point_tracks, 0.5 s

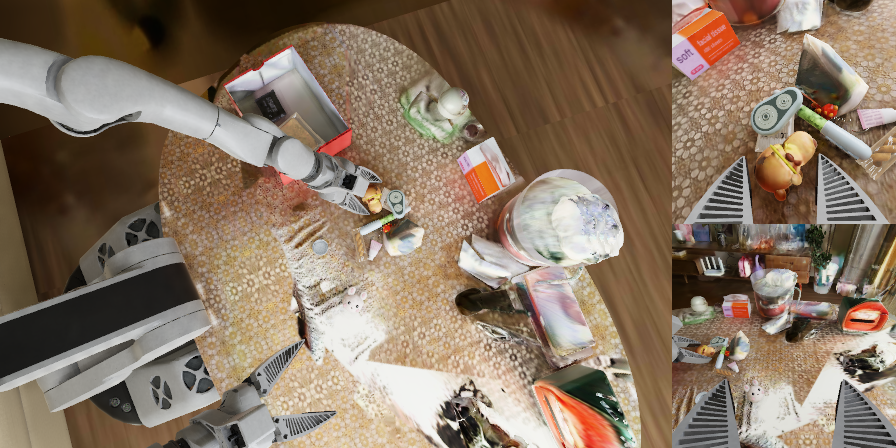R -38 269 776, 70 -21 68, 43 89 -17, 119. L 85 -71 1118, 58 20 79, -36 93 3, 75. Camera 1118, 1 -17 -99
0: (257.6, 413.1, 0.693)
1: (297.5, 341.4, 0.787)
2: (331.1, 417.0, 0.764)
10: (342.7, 182.6, 1.023)
11: (363.2, 213.3, 1.119)
12: (376.8, 178.1, 1.117)

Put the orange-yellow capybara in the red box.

0: (257.6, 413.1, 0.693)
1: (297.5, 341.4, 0.787)
2: (331.1, 416.9, 0.764)
10: (342.7, 182.6, 1.023)
11: (364.3, 210.6, 1.119)
12: (375.7, 180.9, 1.117)
